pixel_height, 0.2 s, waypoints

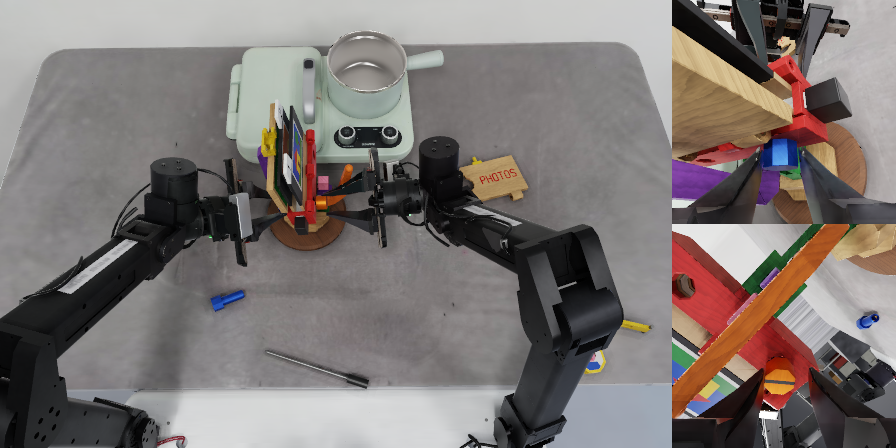R -3 727 372, -99 15 -2, 12 71 -70, 32. L -93 729 370, 81 45 39, 8 56 -82, 24. Camera 873, 0 91 42, 100 0 0

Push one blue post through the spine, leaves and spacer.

R333204148564490503501 L278205144500500500495
